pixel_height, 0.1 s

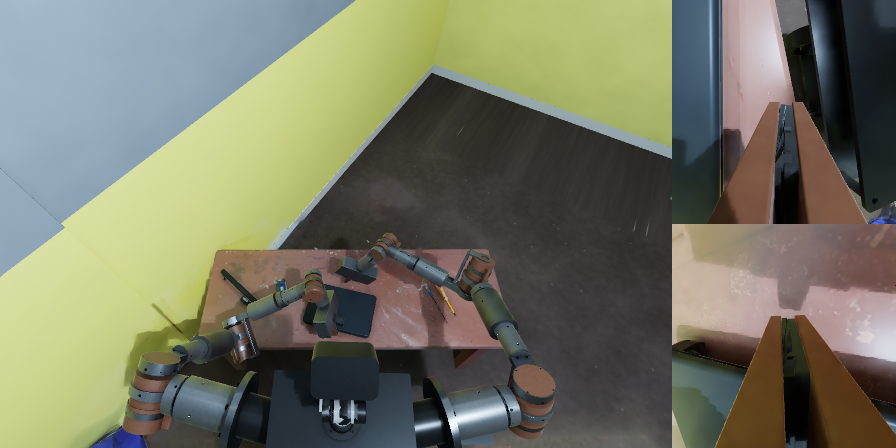R 52 1329 647, -35 93 12, 91 37 -18, 0. L 1 1311 423, 23 91 -34, -20 -29 -93, 0. Camera 1384, 1 82 57, 100 -1 0

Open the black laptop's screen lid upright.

R346280045500500499500 L334332064500500500500
